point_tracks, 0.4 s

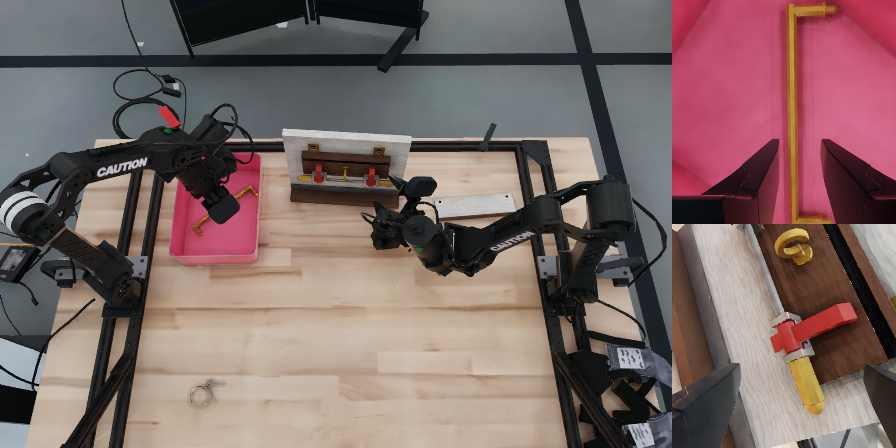R 103 -65 1038, -45 -68 57, 37 -73 -57, 66. L -263 -57 1108, 14 32 94, 64 70 -33, 21. Camera 1041, -1 -41 -91
0: (417.8, 232.5, 0.969)
1: (377.2, 208.0, 1.062)
2: (395.2, 176.0, 1.013)
10: (194.5, 176.3, 0.996)
11: (221.9, 204.7, 1.101)
12: (211.6, 192.0, 1.115)

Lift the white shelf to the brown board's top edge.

0: (427.2, 228.8, 0.966)
1: (384.5, 209.0, 1.062)
2: (407.4, 176.4, 1.029)
10: (194.4, 176.3, 0.995)
11: (221.7, 204.4, 1.101)
12: (211.7, 192.1, 1.115)
